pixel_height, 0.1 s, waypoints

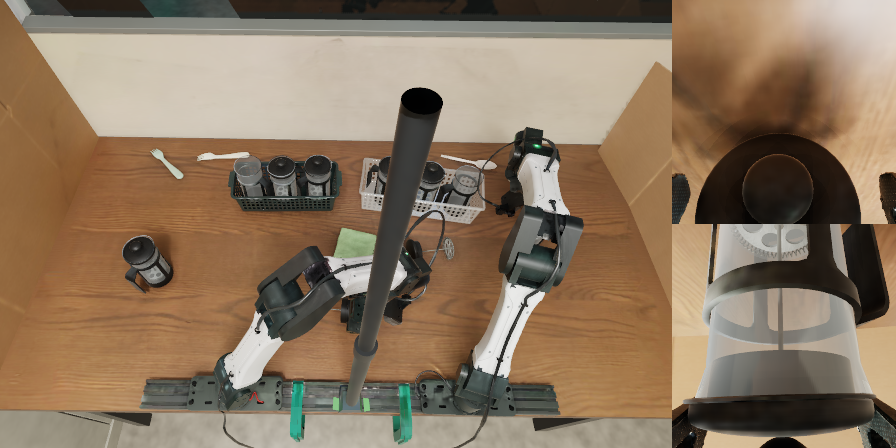R 544 826 564, 72 69 -5, 8 -1 100, 71. L 51 940 338, -36 93 3, -11 -1 -99, 91. Camera 979, 1 85 53, 100 -1 0

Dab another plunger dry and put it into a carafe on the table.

R551209144498500501459 L353312039500500500501
